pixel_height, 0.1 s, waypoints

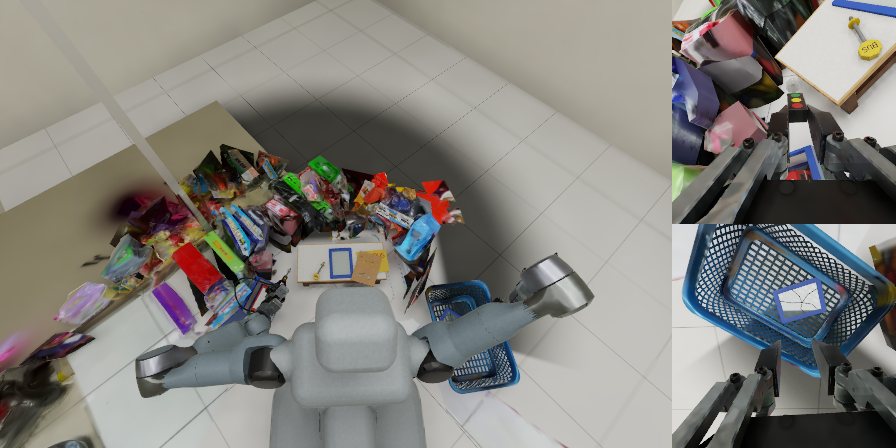R 596 1264 270, 0 100 0, -67 0 74, 30. L -245 1408 456, 18 58 79, 71 48 -52, 17. Camera 1647, 0 88 47, 100 1 0

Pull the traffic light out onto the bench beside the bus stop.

R493316383501501500499 L288280226508492485494
